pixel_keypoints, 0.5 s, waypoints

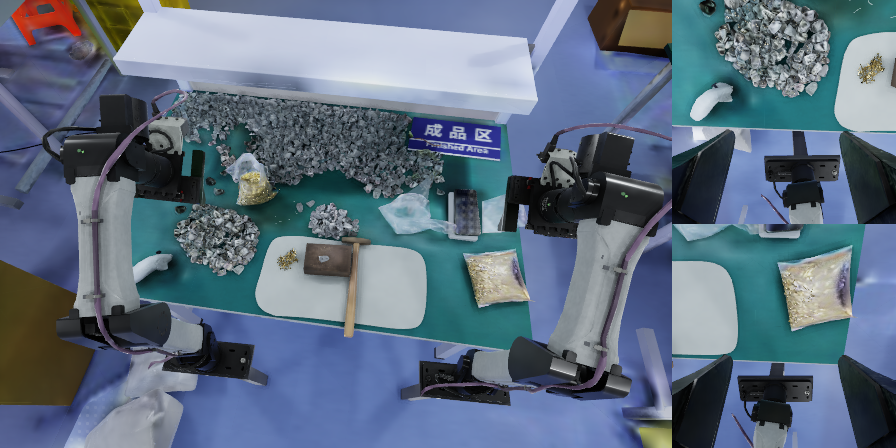R 374 6 703, 2 0 100, 99 11 -2, 87. L -321 -59 732, 4 0 100, 99 11 -4, 87. Camera 929, 1 -46 -89

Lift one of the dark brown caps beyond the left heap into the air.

L316436564363432561315449545
